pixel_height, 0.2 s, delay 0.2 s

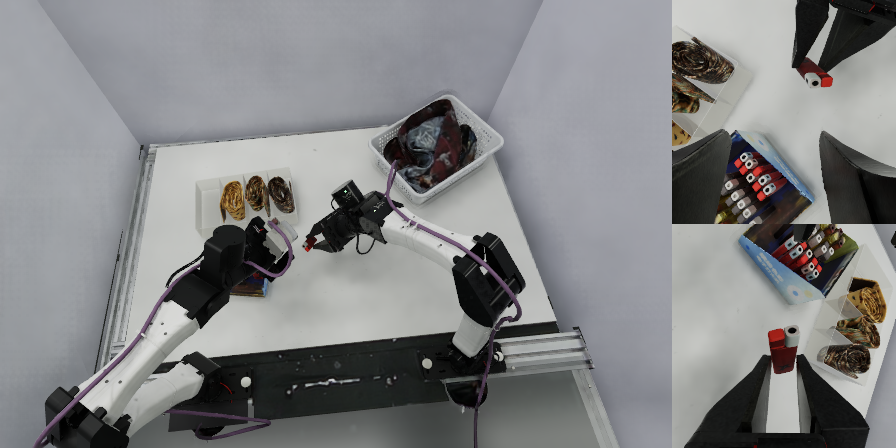R -65 854 430, -54 80 25, -51 -55 66, 24. L -146 783 378, 54 47 70, 67 26 -70, 66. Camera 987, -1 87 48, 100 2 0

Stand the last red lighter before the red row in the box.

R316237186473521526488 L304240228517529504499
